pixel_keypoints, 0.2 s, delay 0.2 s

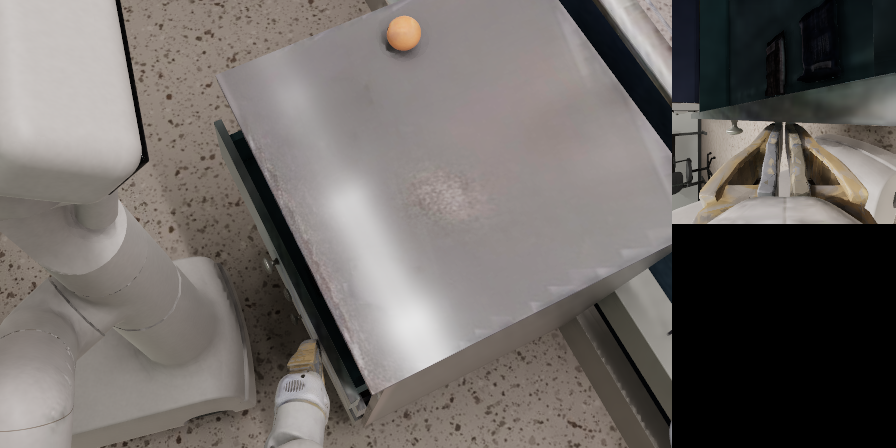R -40 209 1161, 10 -57 81, 26 81 53, 0. Camera 1003, 0 -35 -94

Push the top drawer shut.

R474756501482669501486682501
